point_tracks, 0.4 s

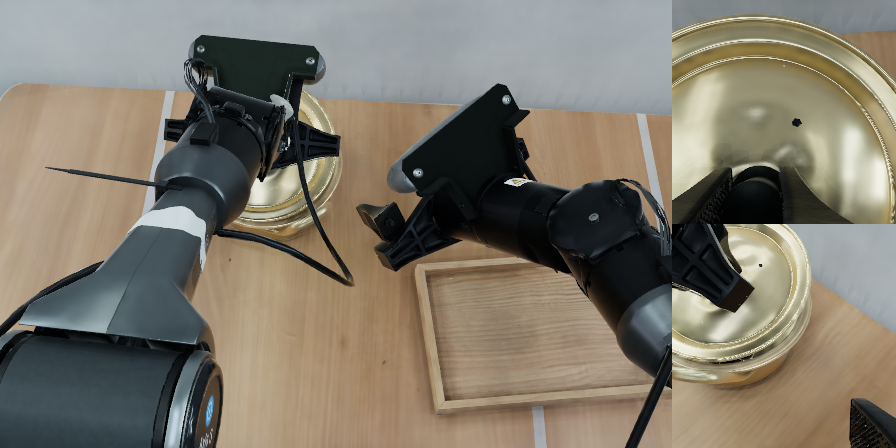R 62 -35 626, -52 -21 83, 74 -59 31, 84. L -80 -90 716, -3 -10 99, 100 9 3, 22. Camera 707, 0 -46 -89
0: (496.7, 211.8, 0.527)
1: (362.4, 219.4, 0.609)
2: (442.4, 154.3, 0.642)
10: (248.6, 135.5, 0.597)
11: (279.9, 140.7, 0.717)
12: (240.6, 137.1, 0.715)

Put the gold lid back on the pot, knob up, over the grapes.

0: (496.9, 211.6, 0.527)
1: (362.4, 219.4, 0.610)
2: (442.7, 154.0, 0.642)
10: (252.4, 138.4, 0.601)
11: (278.7, 143.4, 0.721)
12: (249.2, 140.7, 0.720)
